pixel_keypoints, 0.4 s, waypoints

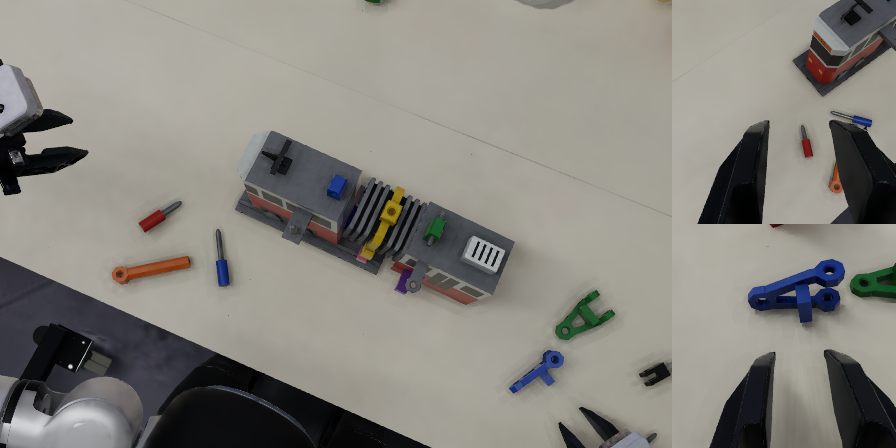R 284 236 873, -45 -57 68, 84 -53 12, 27. L -266 -86 735, 65 -16 74, 46 86 -22, 35. Camera 946, 0 -25 -97

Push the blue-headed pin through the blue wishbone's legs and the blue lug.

R806881510717794511752755502 L125385500247408499224335501
